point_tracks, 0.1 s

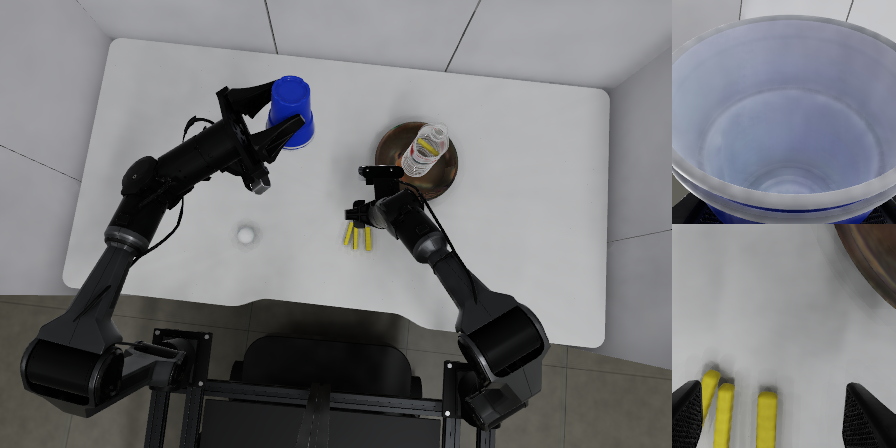R 82 -23 960, -11 -1 99, 99 -4 11, 58. L -68 -160 616, 86 -48 -15, -41 -84 34, 55. Camera 1017, 0 -16 -99
0: (387.5, 212.6, 0.840)
1: (356.7, 213.9, 0.956)
2: (393.3, 212.5, 0.964)
10: (212.5, 150.7, 0.634)
11: (275.4, 85.0, 0.629)
12: (296.3, 127.2, 0.603)

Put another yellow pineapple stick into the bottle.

0: (374.0, 213.0, 0.851)
1: (351.8, 225.3, 0.969)
2: (389.4, 224.3, 0.968)
10: (212.6, 150.7, 0.634)
11: (275.7, 85.4, 0.629)
12: (296.2, 126.9, 0.603)
